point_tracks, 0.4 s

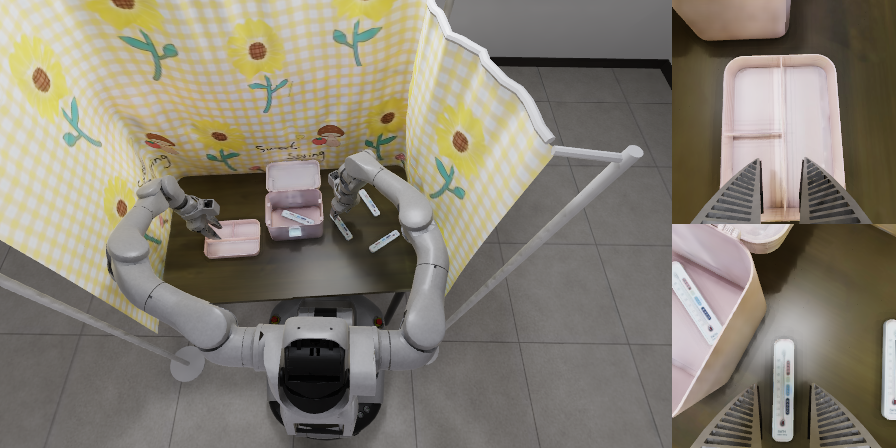R 18 -41 1529, -11 34 93, 84 -47 27, 49. L -457 32 1497, 25 43 86, 7 88 -46, 39. Camera 1425, 1 -47 -88
0: (344.2, 201.7, 1.417)
1: (333.1, 217.8, 1.520)
2: (347.7, 209.6, 1.538)
10: (200.8, 218.5, 1.393)
11: (217.5, 239.3, 1.483)
12: (218.6, 225.6, 1.510)

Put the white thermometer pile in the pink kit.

0: (344.5, 209.1, 1.465)
1: (332.9, 223.6, 1.567)
2: (347.4, 215.9, 1.587)
10: (200.8, 218.5, 1.393)
11: (217.5, 239.3, 1.483)
12: (218.6, 225.5, 1.511)
